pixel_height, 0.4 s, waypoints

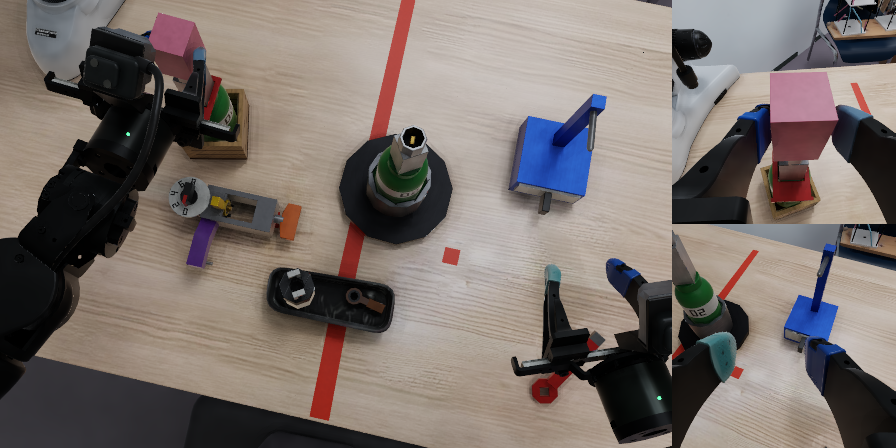R 218 610 76, -13 47 87, 99 0 14, 47. L -144 582 276, 25 38 89, 96 1 -28, 33. Camera 821, 0 98 19, 100 0 0

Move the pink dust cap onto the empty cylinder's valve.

R583272211500500500501 L178052230500500500489
